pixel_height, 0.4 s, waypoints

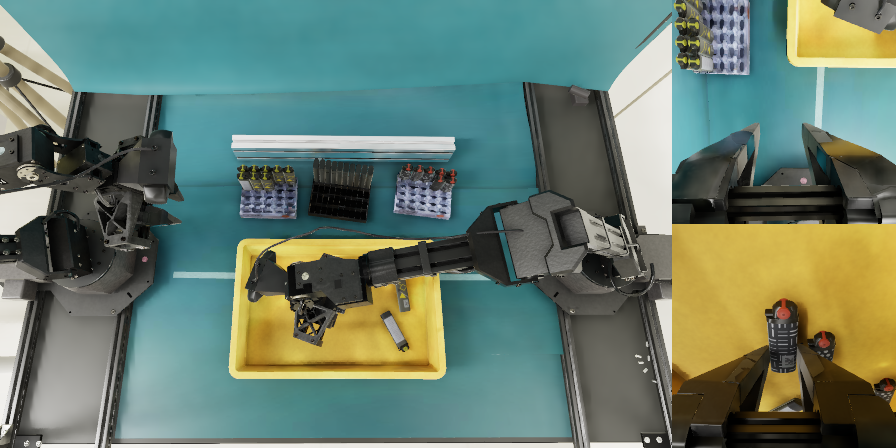R 4 784 76, 22 97 -7, 33 -1 94, 19. L -236 592 201, 41 91 1, 2 0 -100, 31. Camera 806, 1 96 29, 100 -1 0

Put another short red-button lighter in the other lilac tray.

R349319034500499503487 L177209213500500500501
